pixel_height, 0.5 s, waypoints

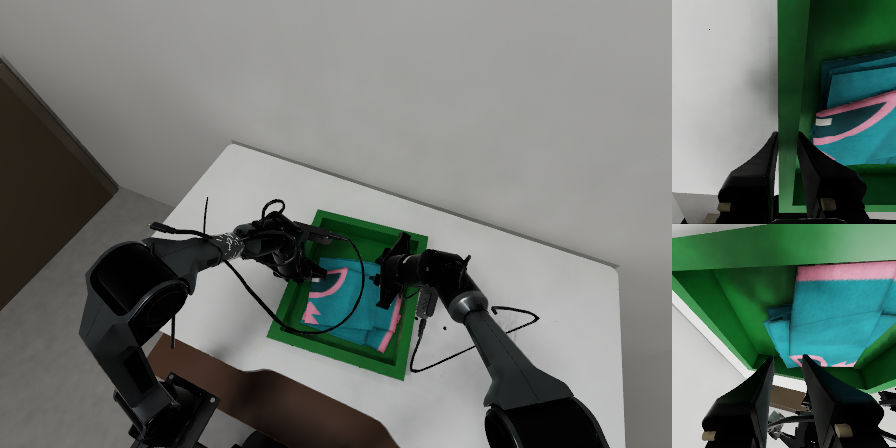R 96 683 305, -35 87 35, -35 23 -91, 33. L -99 731 309, 0 100 0, 96 0 -29, 22. Camera 788, 0 84 53, 100 0 0

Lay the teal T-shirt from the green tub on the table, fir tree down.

R377269107502501501498 L298278061501502499478
